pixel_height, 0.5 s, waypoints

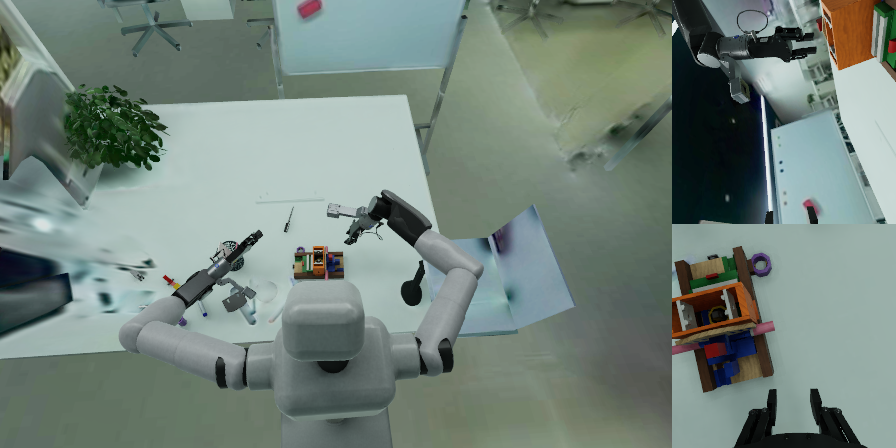R 46 1232 684, -37 92 9, 22 0 97, 32. L -274 1143 643, 71 -16 68, -11 93 34, 34. Camera 1345, 0 86 52, 100 0 0

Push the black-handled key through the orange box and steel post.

R348237113500500500501 L256231190467461464496
